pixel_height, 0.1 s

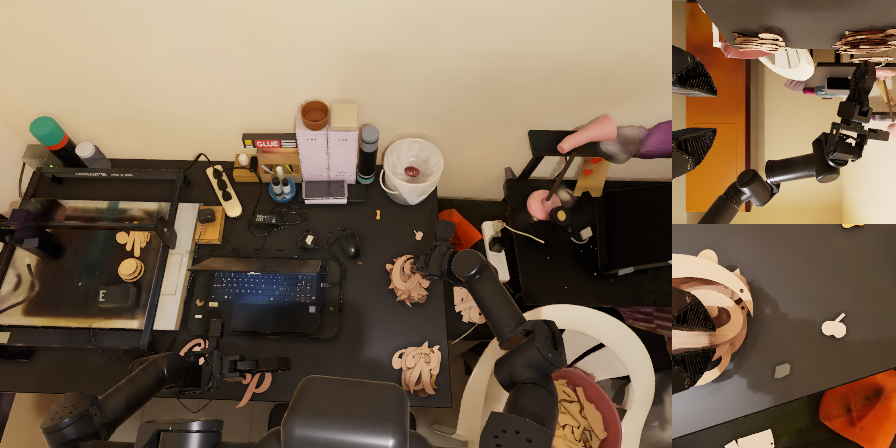R 250 1270 446, -5 97 24, 94 12 -31, 14. L -137 1143 151, 100 0 8, 0 -100 0, 28. Camera 1344, -1 90 43, 100 1 0

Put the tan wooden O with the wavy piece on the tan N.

R419271061500500500486 L286364201500500500501
